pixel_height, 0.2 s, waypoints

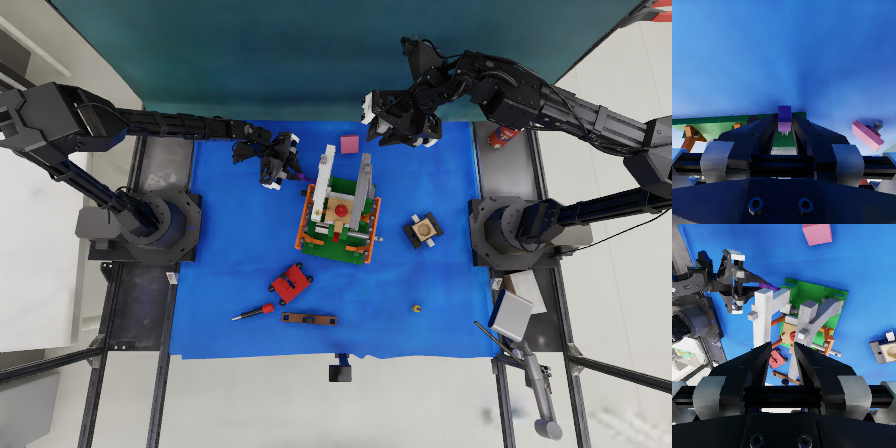R 92 517 281, -43 90 2, 90 43 -7, 25. L -95 759 302, 48 86 -16, 32 -1 95, 13. Camera 801, 2 98 21, 100 -2 0

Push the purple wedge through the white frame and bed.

R377140284500500500501 L297174042500500500487
